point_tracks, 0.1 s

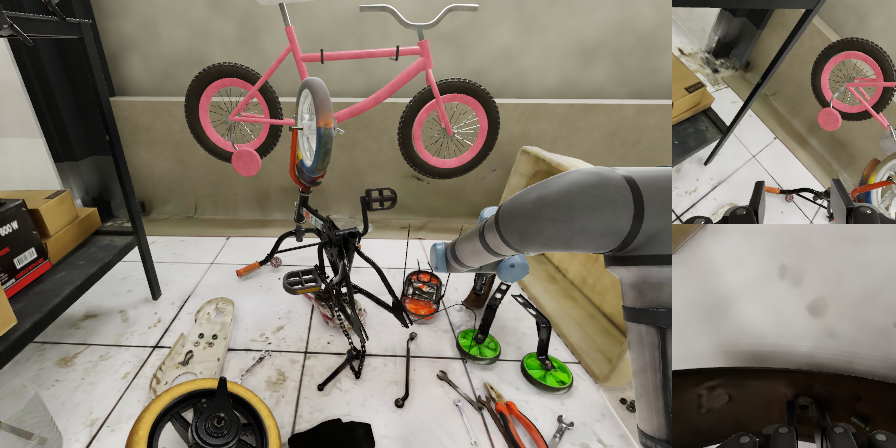R 453 210 1096, 14 73 67, -47 64 -61, 15. L -384 -260 445, -18 12 98, 69 -69 21, 48. Camera 705, 0 -89 -45
0: (483.9, 265.4, 1.016)
1: (479.4, 285.8, 1.107)
2: (477.1, 294.1, 1.085)
10: (-45.2, -63.4, 0.328)
11: (61.4, 8.3, 0.452)
12: (15.5, 38.4, 0.438)

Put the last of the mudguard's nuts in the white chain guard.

0: (482.8, 255.4, 0.967)
1: (476.5, 279.2, 1.055)
2: (475.7, 284.3, 1.041)
